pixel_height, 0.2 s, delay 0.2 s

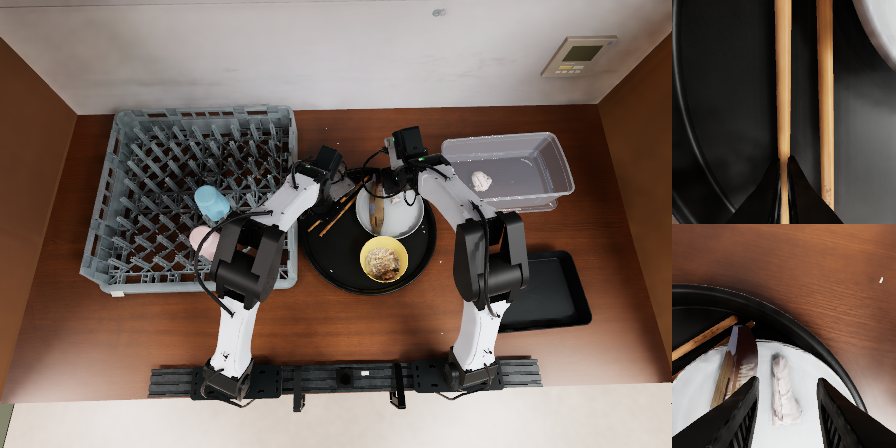R 159 855 455, -9 91 40, 97 -1 24, 42. L -20 900 381, 14 98 11, 71 -2 -71, 6. Camera 919, 0 93 36, 100 0 0

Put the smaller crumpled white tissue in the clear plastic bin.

R393193015487489498501 L324199084503463493494
